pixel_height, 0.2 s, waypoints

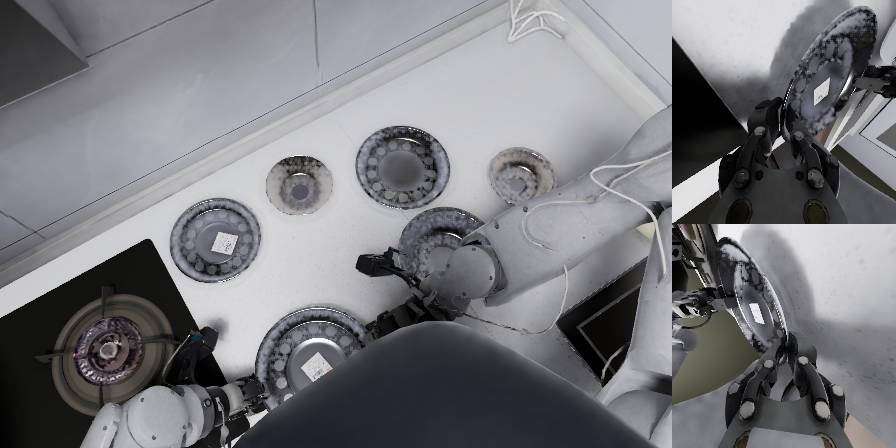R 56 906 150, -66 68 -31, 62 73 28, 5. L -117 908 73, 53 81 26, 73 -59 34, 4. Camera 938, 0 93 38, 100 0 0

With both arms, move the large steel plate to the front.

R369344025500500500495 L266390022500500500496
